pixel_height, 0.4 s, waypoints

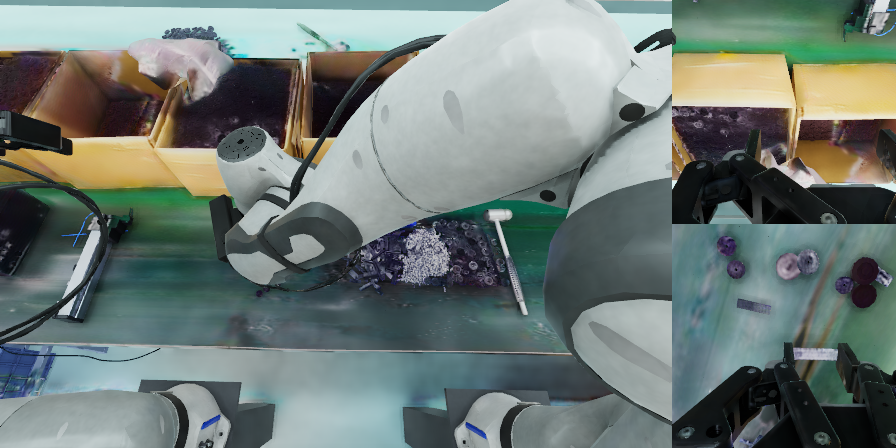R -123 662 288, 1 100 0, -31 1 95, 37. L -406 333 291, 1 89 46, -100 1 0, 88. Camera 713, 0 89 47, 100 0 0

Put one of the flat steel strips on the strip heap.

R346256038500526501463 L038149380
